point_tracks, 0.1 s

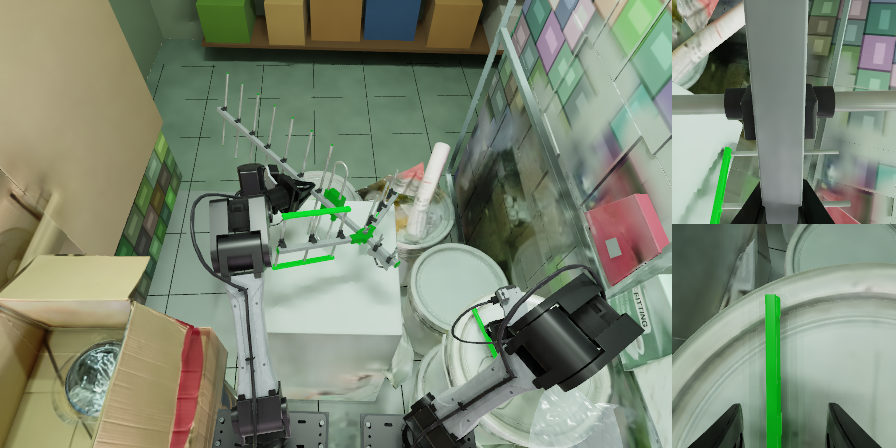R 367 236 946, -17 6 98, 96 -24 18, 39. L -70 -95 1089, 73 -31 61, 24 -72 -65, 13. Camera 1839, 1 -54 -84
0: (528.8, 337.8, 0.828)
1: (484.6, 330.5, 0.941)
2: (507.5, 323.3, 0.951)
10: (272.3, 200.6, 1.015)
11: (310.8, 183.0, 1.078)
12: (308.4, 192.8, 1.100)

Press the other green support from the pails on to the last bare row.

0: (528.9, 337.8, 0.828)
1: (484.5, 330.6, 0.941)
2: (507.6, 323.3, 0.951)
10: (272.9, 204.7, 1.027)
11: (310.4, 189.4, 1.096)
12: (308.9, 195.3, 1.108)
